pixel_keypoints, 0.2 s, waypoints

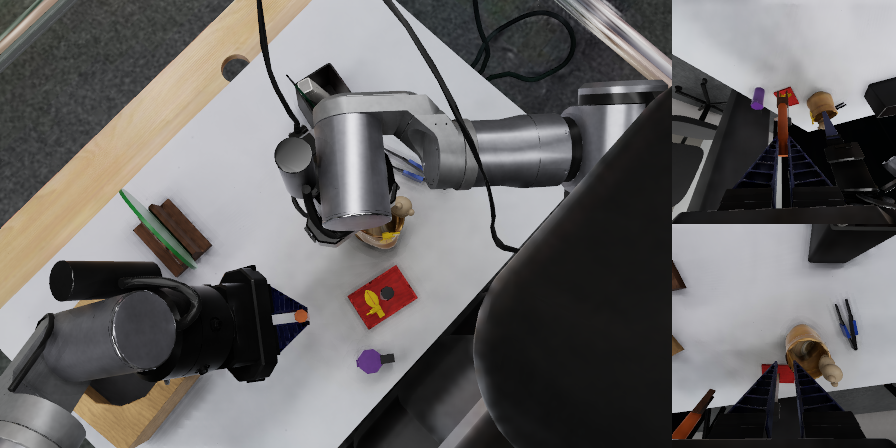R 27 -1 915, -1 17 99, 80 -59 11, 25. L -44 112 810, 54 5 84, -16 -97 16, 15. Camera 995, 0 -16 -99

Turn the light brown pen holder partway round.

R524480522509517519533492519 L398650500463625498465651501
